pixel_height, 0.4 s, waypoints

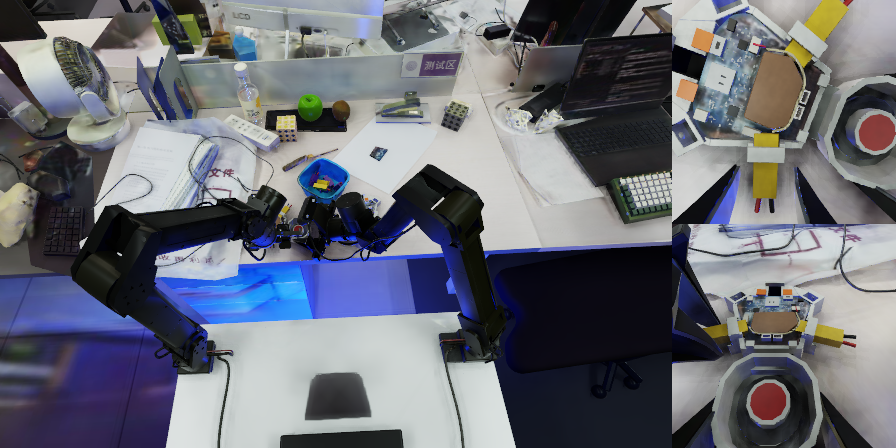R -109 815 475, -87 44 24, 27 0 96, 62. L -182 808 440, 0 94 34, 100 -1 4, 34. Camera 830, -2 85 52, 100 2 0

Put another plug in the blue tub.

R303233008498501497460 L271242021500500501466
